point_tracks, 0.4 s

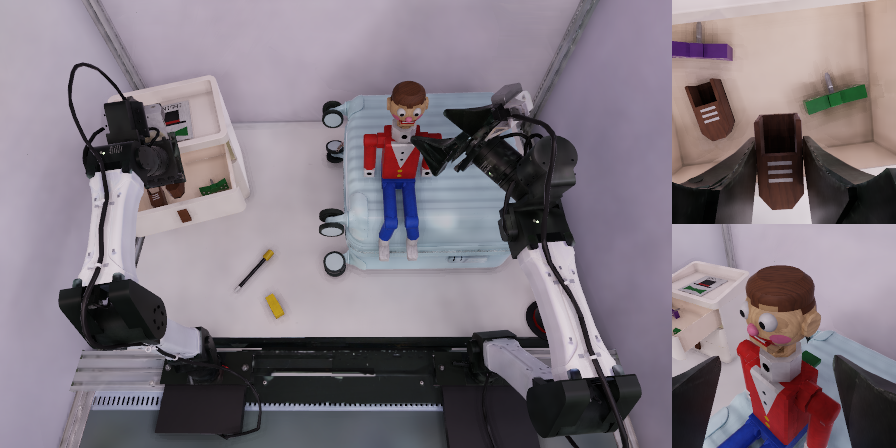R 173 -169 704, -68 -70 22, 73 -60 33, 84. L -358 -105 897, -8 -16 98, 98 -19 5, 31. Camera 971, -4 -52 -85
0: (489.7, 172.9, 0.677)
1: (416.6, 142.2, 0.687)
2: (455.8, 110.6, 0.721)
10: (153.4, 179.3, 0.779)
11: (184.7, 174.3, 0.899)
12: (161.6, 178.4, 0.896)

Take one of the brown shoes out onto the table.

0: (489.7, 173.0, 0.677)
1: (416.3, 142.5, 0.687)
2: (456.0, 110.5, 0.721)
10: (163.7, 191.5, 0.727)
11: (190.0, 185.2, 0.845)
12: (180.5, 187.3, 0.845)
